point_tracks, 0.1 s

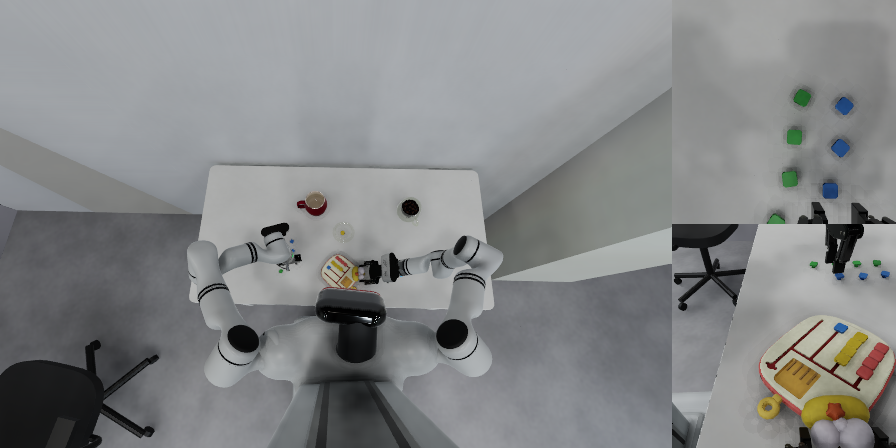R 108 194 1238, -70 21 68, 1 -95 31, 52. L -175 153 1239, 0 31 95, 98 -20 6, 27. Camera 1264, 0 -30 -95
0: (388.3, 270.0, 1.156)
1: (363.6, 282.7, 1.227)
2: (363.3, 264.4, 1.249)
10: (287.0, 256.5, 1.125)
11: (297.5, 261.6, 1.241)
12: (285.7, 264.0, 1.238)

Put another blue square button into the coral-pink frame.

0: (388.2, 270.0, 1.156)
1: (363.6, 282.0, 1.228)
2: (363.2, 265.1, 1.248)
10: (287.1, 255.5, 1.135)
11: (297.6, 260.6, 1.251)
12: (285.9, 263.1, 1.248)
